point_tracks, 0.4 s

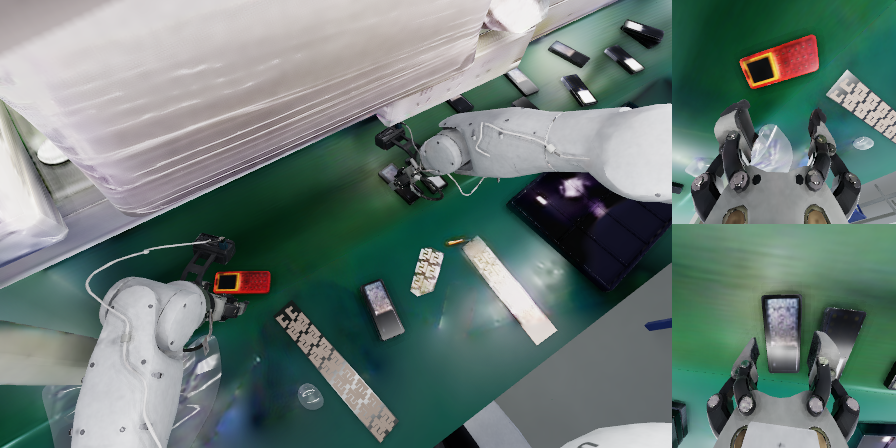R 174 -118 875, -25 13 96, 77 -57 28, 71. L -227 158 679, 6 17 98, 97 23 -10, 73. Camera 768, 1 -42 -91
0: (425.3, 165.4, 0.760)
1: (389.5, 188.4, 0.863)
2: (414.5, 169.8, 0.888)
10: (197.1, 306.1, 0.561)
11: (246.3, 307.4, 0.675)
12: (203.3, 295.8, 0.684)

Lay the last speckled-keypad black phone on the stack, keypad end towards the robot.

0: (424.2, 167.8, 0.770)
1: (388.7, 190.6, 0.872)
2: (413.5, 171.7, 0.898)
10: (197.2, 306.2, 0.561)
11: (246.2, 307.5, 0.675)
12: (203.4, 295.9, 0.684)
